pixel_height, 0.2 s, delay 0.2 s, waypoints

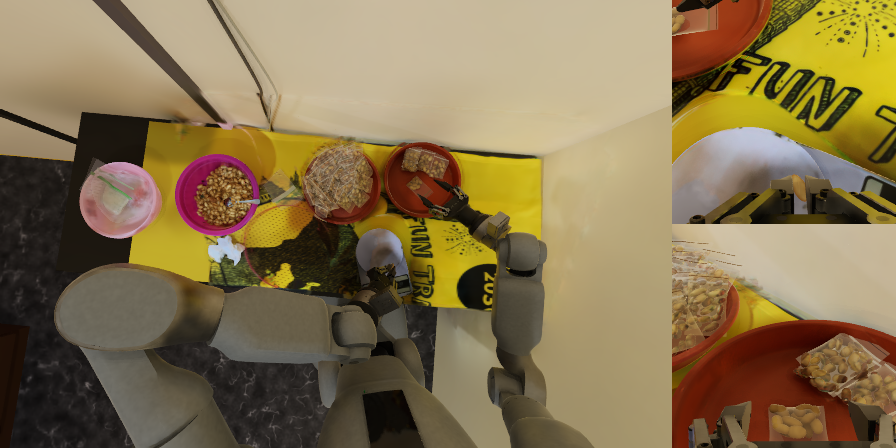R 282 771 161, -57 50 65, 75 0 66, 66. L 163 737 -74, 46 81 35, 60 0 -80, 9. Camera 834, 0 100 7, 100 0 0

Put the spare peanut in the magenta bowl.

R428188064500500500501 L392266107499501501491
